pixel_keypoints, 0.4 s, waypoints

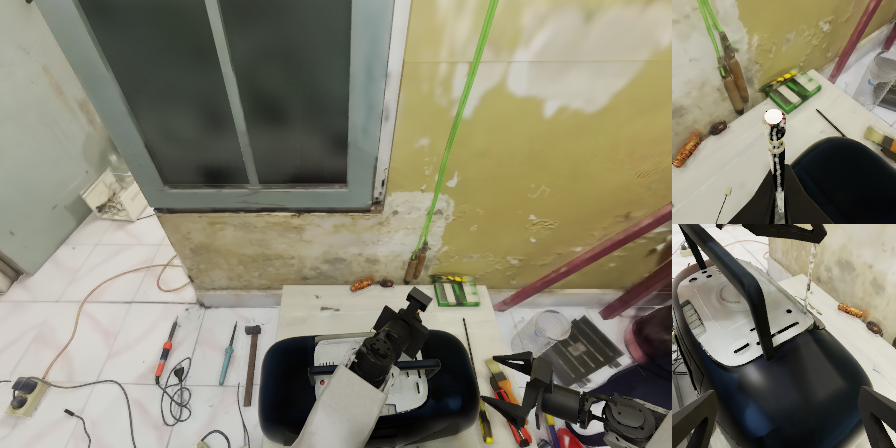R 325 320 685, -78 -7 63, 51 -65 56, 87. L 178 209 755, 54 -15 82, 76 50 -41, 5. Base. Camera 1035, -1 -65 -76

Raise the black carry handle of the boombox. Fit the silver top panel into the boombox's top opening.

R726767500649771497662696503 L556674505581643506575636502 B500500500
